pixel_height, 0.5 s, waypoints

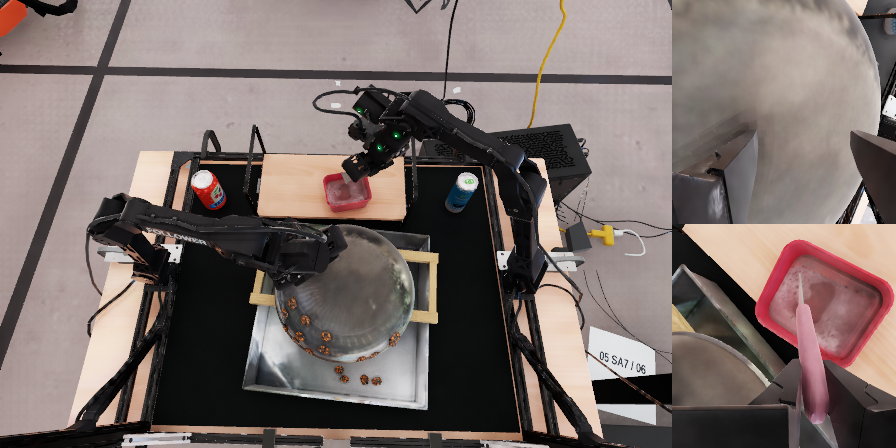R 58 821 498, -39 92 -2, 70 31 64, 11. L -26 820 277, 52 82 23, 75 -57 33, 49. Camera 1026, -1 91 41, 100 1 0

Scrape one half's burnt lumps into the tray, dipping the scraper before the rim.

R367162256510506499489 L327262202499500502501
